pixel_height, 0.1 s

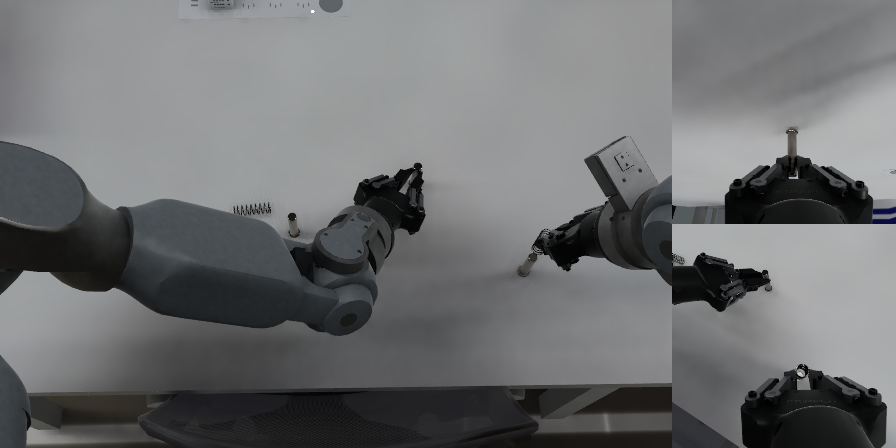R 252 887 338, -19 93 31, 85 0 52, 16. L 107 969 463, 40 58 71, -87 0 49, 11. Camera 1011, 0 93 37, 100 0 0

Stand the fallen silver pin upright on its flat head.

R545240124500500500493 L414176039500499500489
